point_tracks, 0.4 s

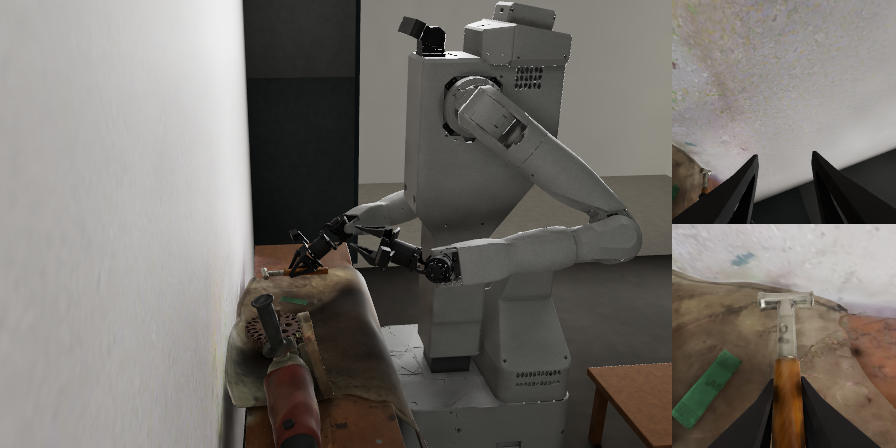R -139 153 2104, -75 66 3, -25 -32 91, 21. L 51 31 1617, -91 -35 20, 30 -92 -24, 45. Camera 919, 0 -94 -34
0: (320.7, 247.4, 2.101)
1: (293.3, 275.0, 2.086)
2: (290.9, 269.9, 2.123)
10: (403.4, 254.5, 1.593)
11: (361.2, 224.4, 1.609)
12: (353.0, 249.0, 1.625)

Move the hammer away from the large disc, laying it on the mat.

0: (321.4, 246.0, 2.139)
1: (294.6, 272.4, 2.137)
2: (293.5, 269.9, 2.155)
10: (403.3, 254.5, 1.593)
11: (361.3, 224.1, 1.609)
12: (352.9, 249.1, 1.625)
